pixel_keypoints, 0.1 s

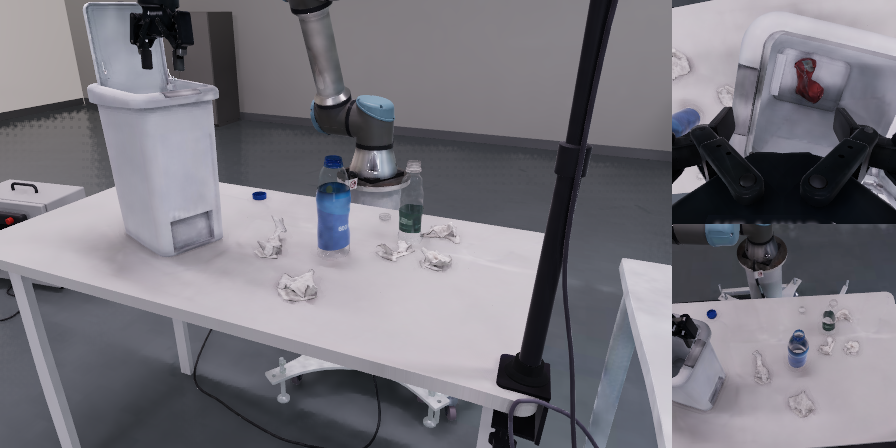R -335 -298 965, -3 96 29, -85 -18 50, 88. Camera 484, 0 -92 -40

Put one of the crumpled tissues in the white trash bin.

R341138441370240449323239443
